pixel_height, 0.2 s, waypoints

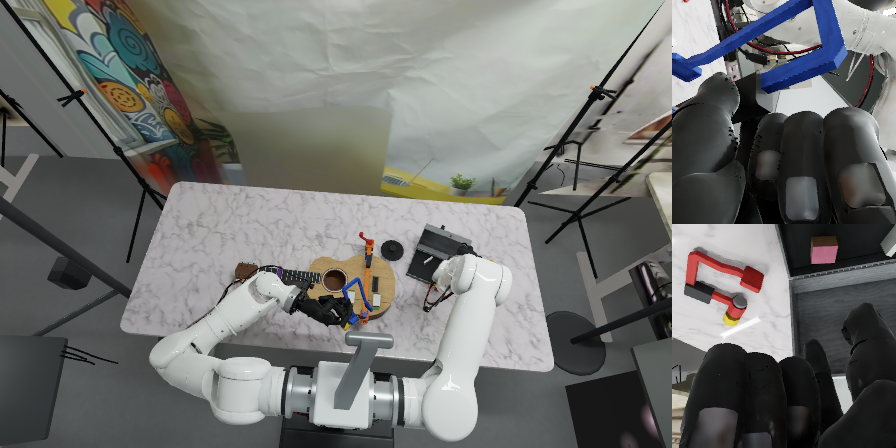R 457 1278 589, -28 80 54, -92 -5 -40, 29, tips 17 -136 208, 30 -158 195, 12 -122 113, 25 -126 115, 25 -115 98. L 36 1112 353, 78 47 42, 61 -39 -70, 16, tips -9 154 187, 1 166 191, -9 130 109, -4 126 98, 9 126 85. Camera 1416, 0 87 50, 100 0 0

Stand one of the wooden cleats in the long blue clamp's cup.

R452261119497509504504t500500500i500500500 L346305304500500500484t500500500i500500500r500500500
